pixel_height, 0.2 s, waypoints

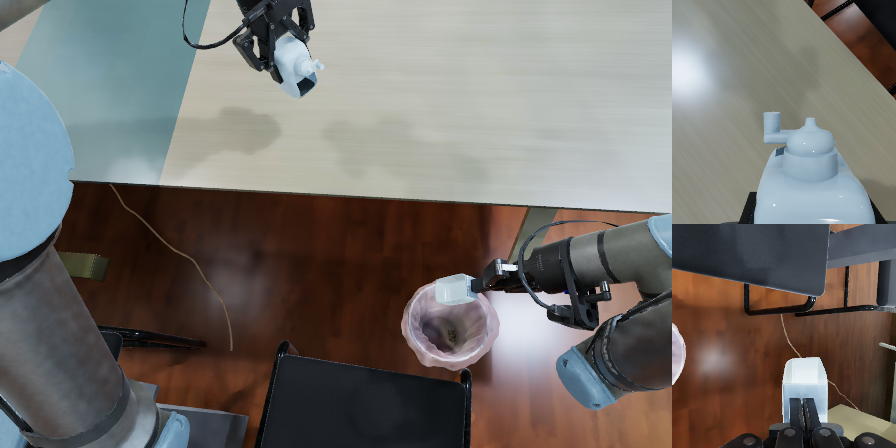R 178 795 226, -70 72 2, -72 -70 3, 4. L -126 615 563, 18 97 -18, -70 0 -71, 60. Camera 765, -8 91 40, 100 8 0

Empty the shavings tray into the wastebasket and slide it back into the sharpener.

R481270050501500500496 L291066150500500500461
